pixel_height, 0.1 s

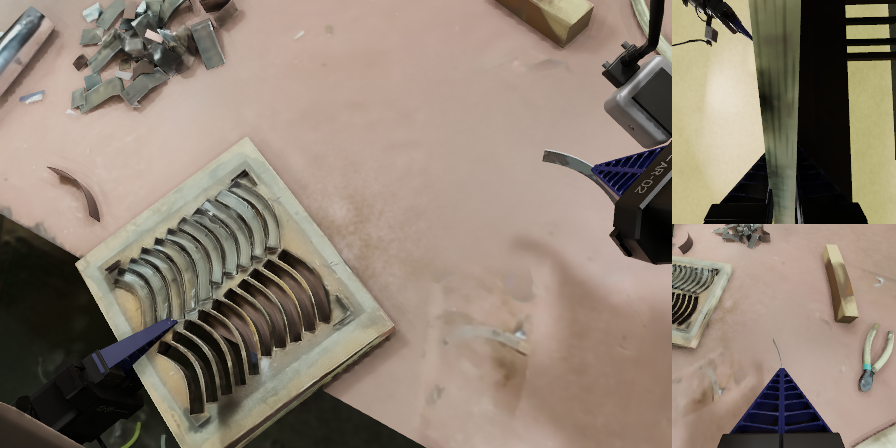R 103 574 234, -51 70 49, 69 0 72, 2. L -306 687 144, 82 0 58, 0 100 0, 20. Camera 698, -19 93 33, 98 20 0

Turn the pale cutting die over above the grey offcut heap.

R603171123500500500498 L174330011500501500480
